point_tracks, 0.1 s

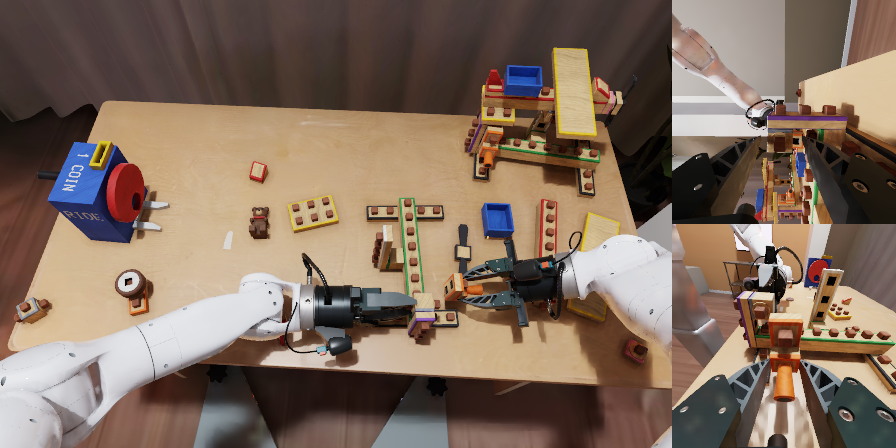R 226 118 803, -88 20 43, -1 -91 41, 30. L 121 136 758, 100 -1 -1, 1 47 88, 49. Camera 829, 0 -47 -88
0: (535.0, 280.4, 0.751)
1: (464.7, 304.1, 0.792)
2: (461.2, 276.6, 0.813)
10: (336.8, 305.1, 0.759)
11: (405.4, 310.7, 0.788)
12: (410.8, 298.0, 0.727)

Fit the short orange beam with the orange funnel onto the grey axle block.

0: (534.9, 280.4, 0.751)
1: (463.5, 295.6, 0.799)
2: (462.2, 284.7, 0.807)
10: (341.2, 303.5, 0.760)
11: (409.5, 308.6, 0.790)
12: (415.4, 295.9, 0.729)
